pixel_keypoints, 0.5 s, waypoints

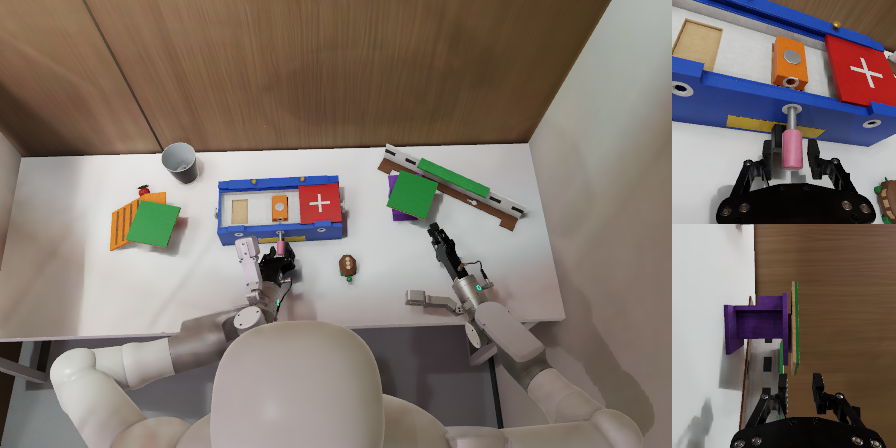R 235 18 1253, -40 -83 39, 1 -43 -90, 24. L -134 66 1261, 11 -59 80, 94 -20 -27, 33. Camera 1228, 1 -43 -90

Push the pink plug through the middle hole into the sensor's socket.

R622576500596516497599507503 L435589500449539504442541496
